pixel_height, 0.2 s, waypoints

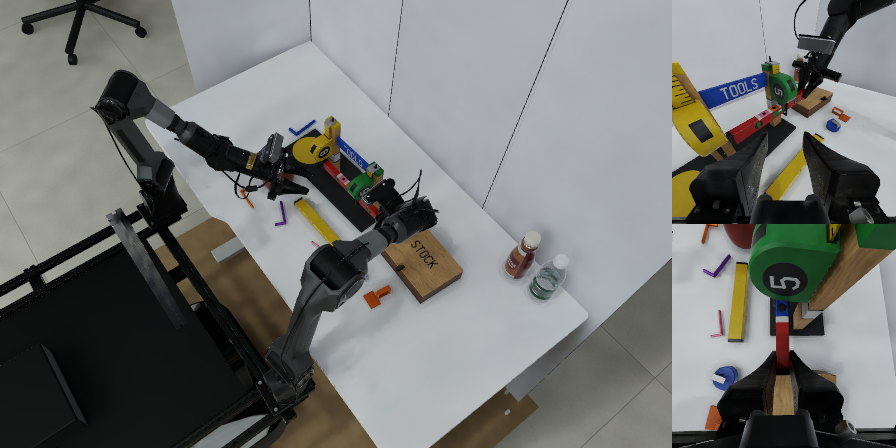R 119 1185 741, -28 84 46, 77 -9 63, 15. L -71 1145 825, 93 34 -13, -14 0 -99, 43. Camera 1291, 0 85 52, 100 0 0

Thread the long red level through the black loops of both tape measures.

R383219104499499499485 L305182146500500500501
